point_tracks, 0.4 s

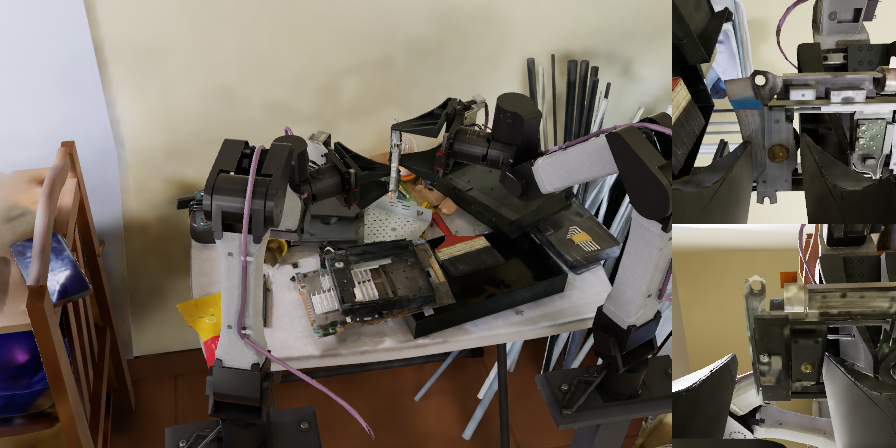R 103 -135 1251, -93 -25 27, -2 77 64, 60. L 94 -81 1304, 89 -30 34, 0 -75 -66, 29. Camera 967, 0 -77 -64
0: (469.8, 158.3, 1.218)
1: (400.4, 121.3, 1.225)
2: (396.9, 161.8, 1.276)
10: (327.9, 196.9, 1.263)
11: (391.2, 165.6, 1.287)
12: (389.8, 188.4, 1.320)

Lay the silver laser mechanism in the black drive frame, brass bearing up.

0: (495.9, 156.2, 1.223)
1: (426.2, 120.3, 1.231)
2: (422.1, 161.0, 1.281)
10: (327.9, 197.0, 1.263)
11: (390.8, 172.5, 1.297)
12: (390.3, 181.7, 1.310)
